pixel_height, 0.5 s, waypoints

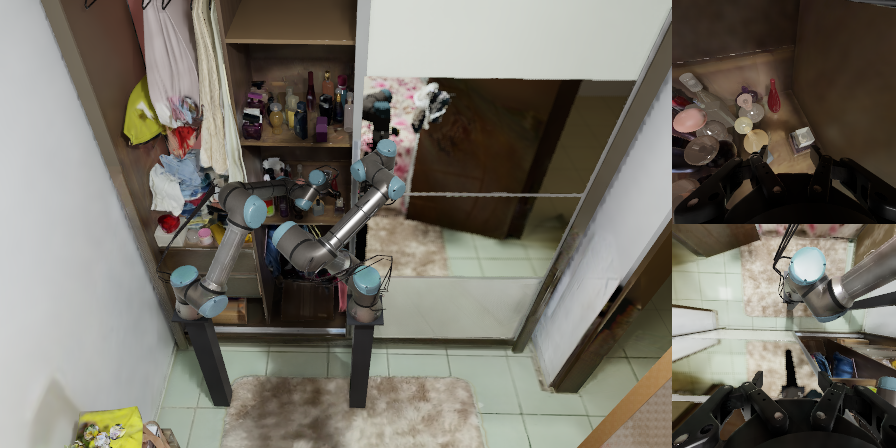R 205 1362 1558, 1 99 17, -100 1 -1, 88. L -16 1650 1907, 19 83 52, 94 0 -34, 72. Camera 1796, 1 70 72, 100 -1 0

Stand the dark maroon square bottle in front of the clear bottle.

R381199434 L334195163504516499516
